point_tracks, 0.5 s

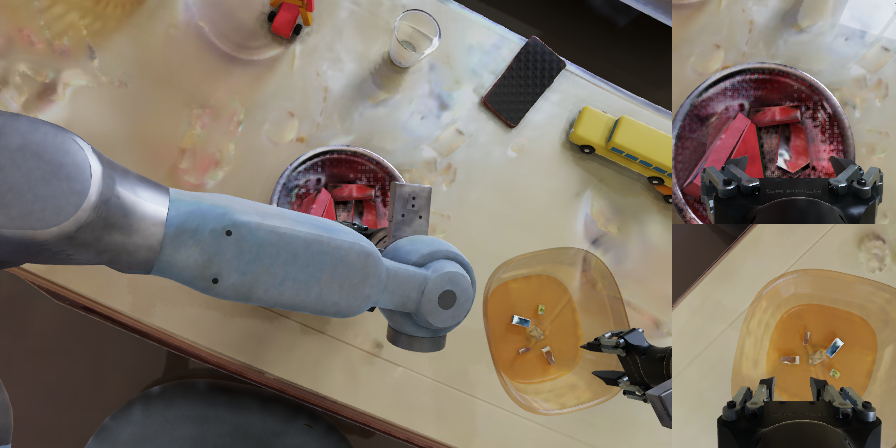R 371 197 809, -19 17 97, -41 -91 8, 39. L 46 4 819, -12 -18 98, 99 7 14, 91. Camera 862, 19 -17 -97
0: (652.9, 366.6, 0.693)
1: (600.9, 378.8, 0.807)
2: (582.9, 341.1, 0.812)
10: (384.4, 244.4, 0.702)
11: (404.1, 229.2, 0.826)
12: (330.1, 223.6, 0.811)

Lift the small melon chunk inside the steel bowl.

0: (652.8, 366.7, 0.692)
1: (600.7, 379.3, 0.806)
2: (582.1, 340.8, 0.810)
10: (382.9, 240.8, 0.728)
11: (403.4, 226.6, 0.852)
12: (331.0, 223.4, 0.839)
